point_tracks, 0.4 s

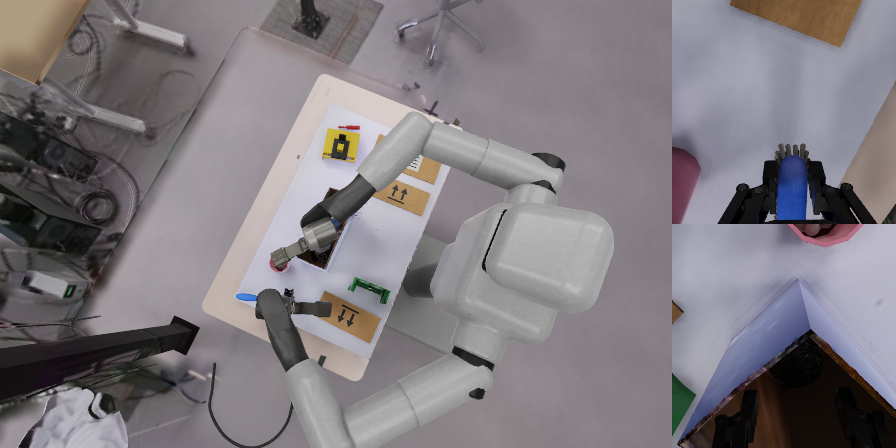R -58 84 1114, -9 23 97, -42 -89 18, 55. L -144 250 1137, 4 16 99, -11 98 -15, 22. Camera 1240, 0 -19 -98
0: (318.8, 244.1, 0.997)
1: (322.3, 261.7, 1.107)
2: (312.4, 240.1, 1.120)
10: (284.2, 304.9, 1.018)
11: (290.1, 309.1, 1.133)
12: (291.8, 295.8, 1.140)

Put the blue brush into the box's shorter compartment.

0: (321.4, 235.2, 0.936)
1: (321.3, 256.1, 1.043)
2: (308.6, 234.2, 1.054)
10: (283.0, 302.5, 0.975)
11: (297.0, 293.8, 1.093)
12: (295.8, 287.4, 1.092)
